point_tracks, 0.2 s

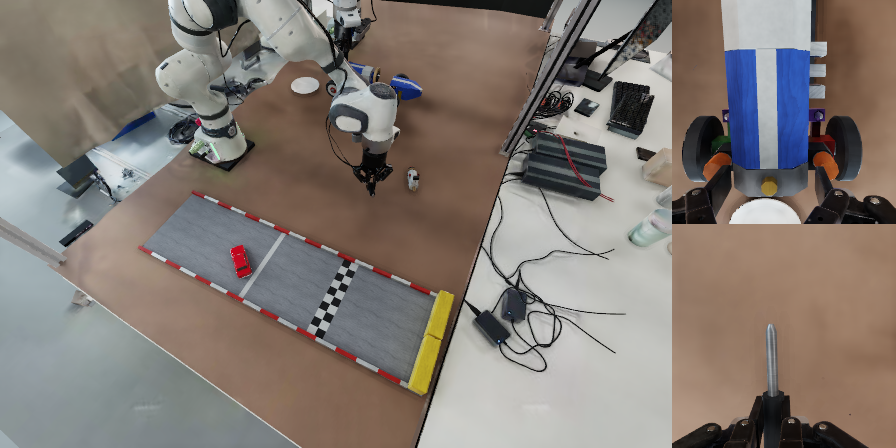R 121 -133 1049, 1 58 81, 99 -10 6, 18. L 24 -681 1286, -4 56 83, -41 74 -53, 73. Camera 869, -2 -56 -83
0: (374.0, 159.4, 0.952)
1: (365.5, 186.1, 1.048)
2: (376.3, 185.1, 1.050)
10: (343.4, 33.4, 1.187)
11: (337.2, 69.2, 1.262)
12: (345.9, 59.0, 1.311)

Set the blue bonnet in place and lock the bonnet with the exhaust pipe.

0: (376.2, 154.2, 0.940)
1: (369.4, 179.7, 1.041)
2: (375.2, 180.0, 1.041)
10: (344.2, 22.2, 1.154)
11: (338.5, 58.5, 1.235)
12: (346.6, 50.1, 1.273)
